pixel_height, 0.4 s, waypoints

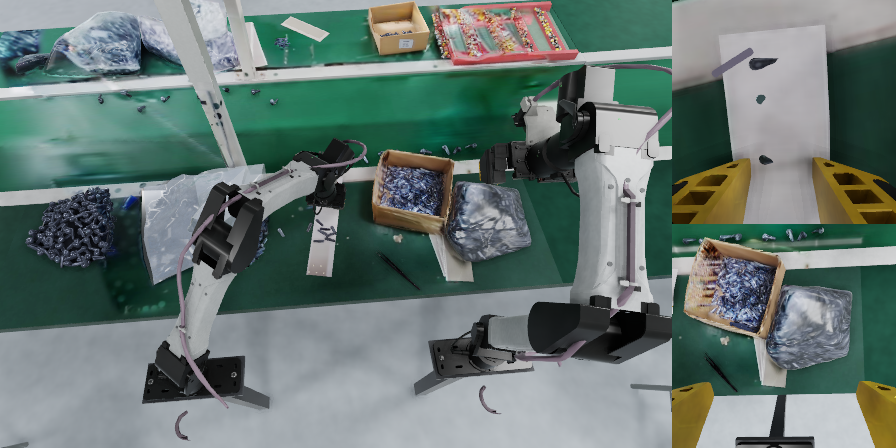R 318 562 421, -5 90 43, 100 3 5, 94. L -43 856 551, 4 94 33, 99 1 -15, 39. Camera 871, -2 87 49, 100 3 0

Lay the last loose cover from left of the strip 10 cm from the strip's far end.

R516171309500500500500 L326192060505521503501
